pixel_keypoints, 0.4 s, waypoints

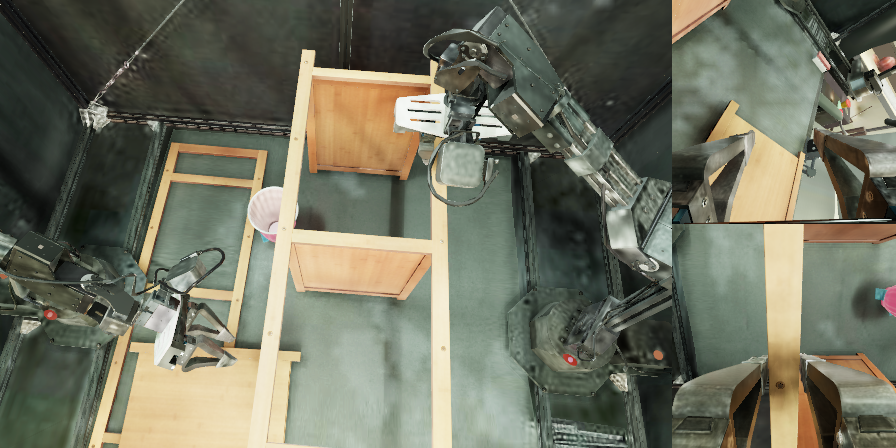R 150 -96 639, -2 44 90, -100 -8 2, 21. L -169 196 684, 81 44 39, 23 37 -90, 50. Camera 890, 1 -38 -93

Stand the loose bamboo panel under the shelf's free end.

R622319507606404506594402505 L338630595377729574386688578
